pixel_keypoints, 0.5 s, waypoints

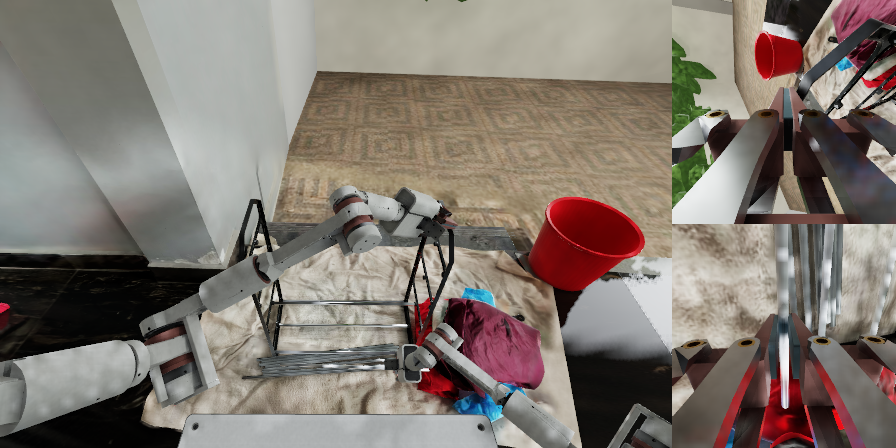R 183 434 960, -2 47 88, 4 -88 48, 8. L 246 -1 693, 74 11 67, -49 77 41, 0. Base. Camera 1051, 0 -71 -71

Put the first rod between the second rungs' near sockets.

R565705484557716489556705485 L582489502609506504615496504 B500500500
